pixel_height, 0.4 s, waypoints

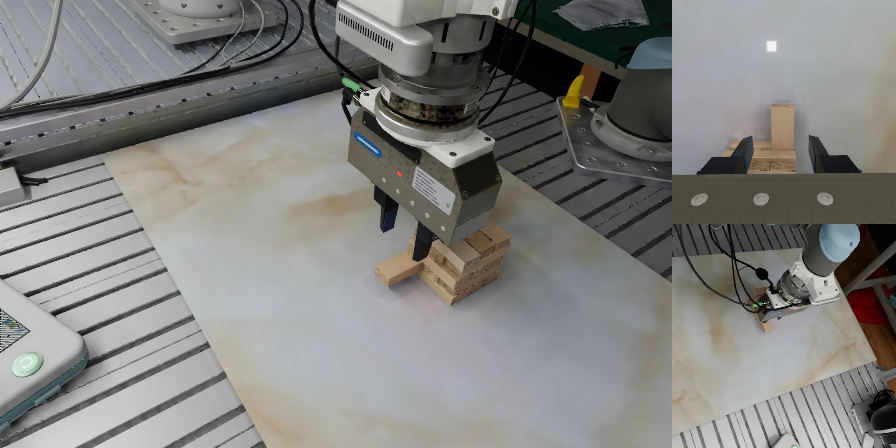R 93 370 397, 1 100 0, -57 0 82, 47. Camera 443, 4 67 74, 100 -6 0

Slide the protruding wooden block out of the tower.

R397264031500500500499
